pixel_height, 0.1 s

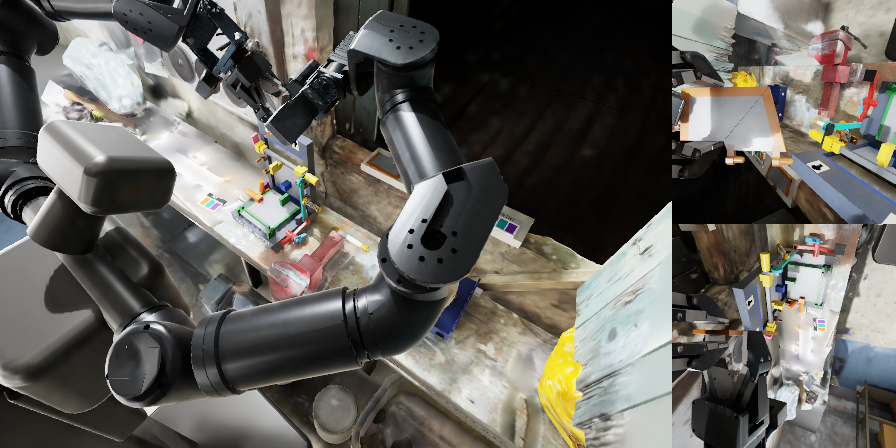R -79 401 625, -45 69 57, -67 -68 29, 20. L -104 424 641, 67 68 -29, 40 0 92, 57. Camera 824, 0 77 64, 100 0 0

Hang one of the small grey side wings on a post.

R295109421500500500499 L285113401500500500484
